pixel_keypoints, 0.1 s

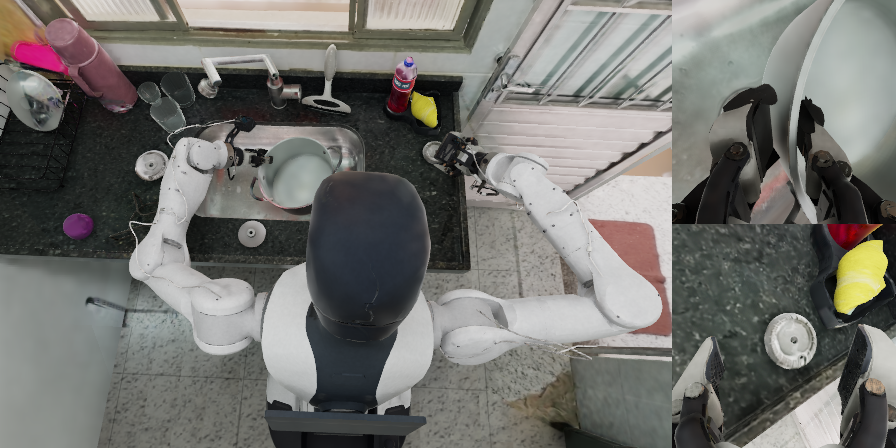R 300 -203 1034, -53 -40 74, 47 -87 -13, 84. L -220 -209 1204, 66 -7 75, 74 27 -62, 12. Camera 1074, 0 -29 -96

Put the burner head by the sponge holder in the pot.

R641399520598416523621367538 L393400510424407522420406514
